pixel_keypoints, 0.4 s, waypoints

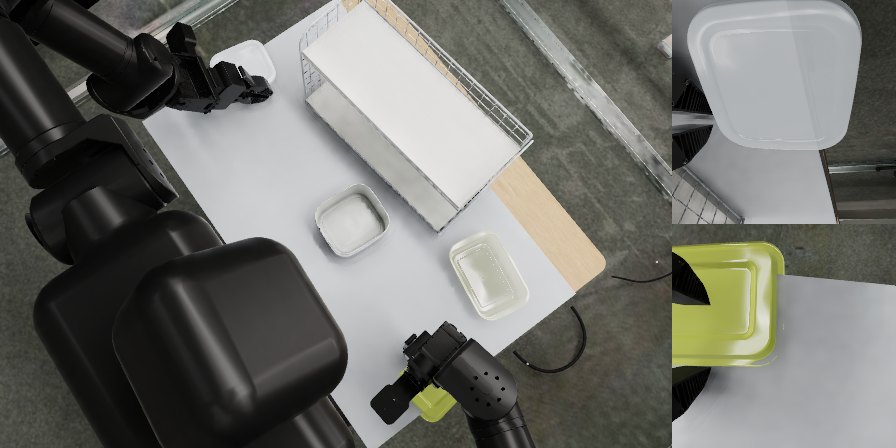R 172 265 1054, 11 31 95, -69 -66 29, 51. L -149 -275 1165, 58 -11 80, 69 -45 -56, 8. Camera 1098, 0 -21 -98

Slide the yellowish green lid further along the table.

R599710502609736503583698501 L386295500432298502426308498
